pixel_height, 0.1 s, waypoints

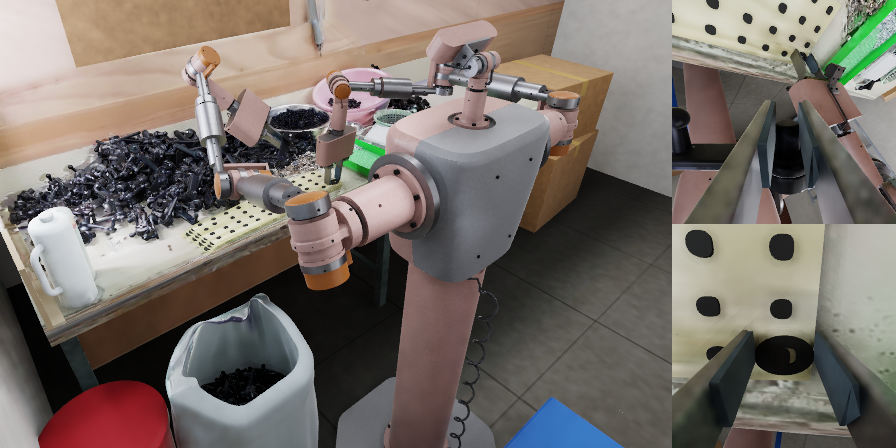R -11 713 1299, -9 99 6, 68 2 73, 39. L -154 551 1213, 71 69 15, 18 -39 90, 14. Camera 740, 0 56 83, 100 0 0

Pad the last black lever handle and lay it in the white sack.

R333171051500501499498 L281142189500500500486
